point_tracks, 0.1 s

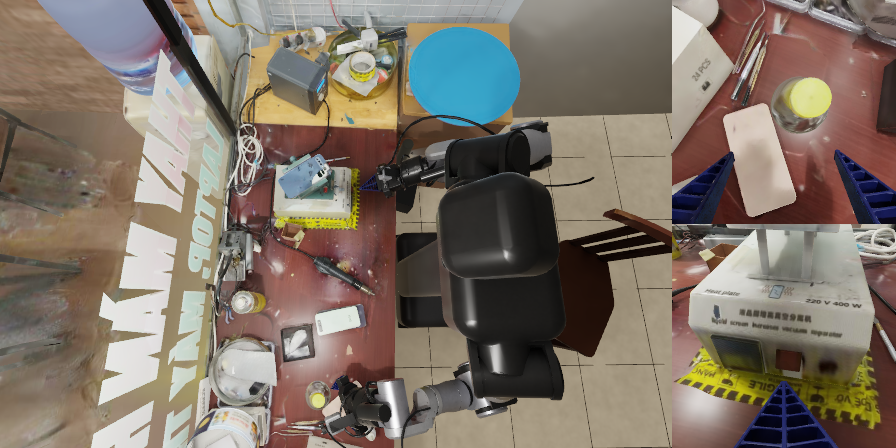R 93 -129 1225, -89 26 38, -19 -96 21, 0. L 8 540 1022, -51 39 77, -38 -90 20, 89. Camera 1220, 0 -22 -98
0: (393.6, 177.9, 1.179)
1: (362.4, 190.8, 1.223)
2: (361.3, 185.6, 1.227)
10: (361.1, 404.5, 0.929)
11: (331.7, 385.3, 1.033)
12: (345.4, 422.1, 1.010)

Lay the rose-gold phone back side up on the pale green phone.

0: (393.6, 177.9, 1.180)
1: (362.4, 190.8, 1.223)
2: (361.3, 185.6, 1.227)
10: (366.6, 404.1, 0.965)
11: (340.3, 388.3, 1.074)
12: (359.7, 419.6, 1.054)
